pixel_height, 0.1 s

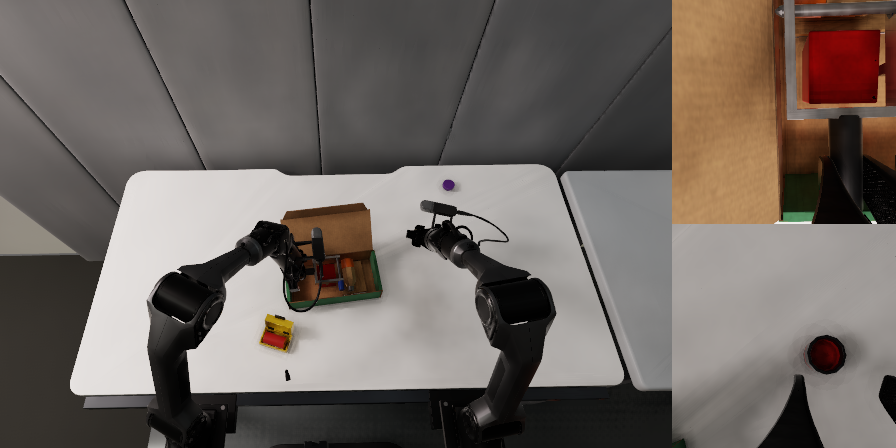R 263 949 487, 12 87 48, 97 0 -24, 57. L -83 958 394, 21 98 4, 14 1 -99, 18. Camera 1025, 1 87 49, 100 -1 0

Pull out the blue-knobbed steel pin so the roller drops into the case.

R432238076500500500501 L300276049498500501485
